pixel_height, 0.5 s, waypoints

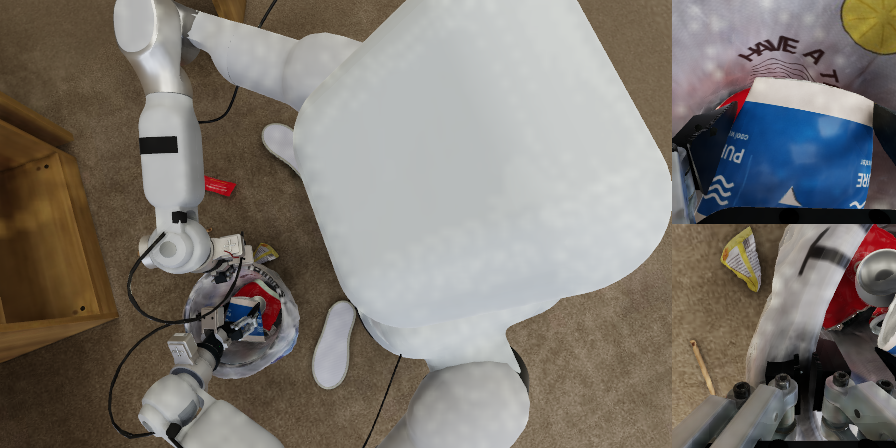R -257 888 51, 2 100 -9, 19 -10 -98, 5. L -235 920 -36, 23 81 55, 97 -25 -3, 84. Camera 1180, 0 98 18, 100 0 0

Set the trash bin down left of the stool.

R233269292500500500495 L245305241498500497483
